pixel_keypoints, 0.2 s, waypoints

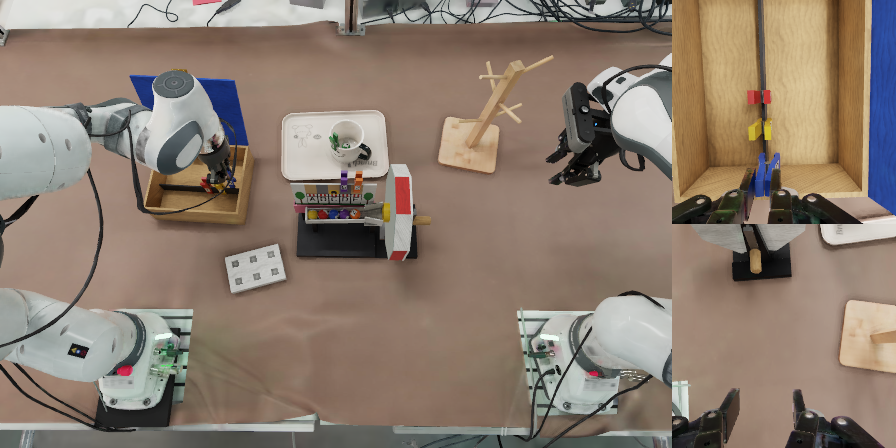R 447 -112 816, -21 36 91, 8 -92 39, 45. L -280 -131 1024, -1 33 94, 8 -94 33, 14. Camera 1046, -1 -32 -95

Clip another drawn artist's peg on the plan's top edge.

R766369500720437501716400498 L368367413386402421384413425
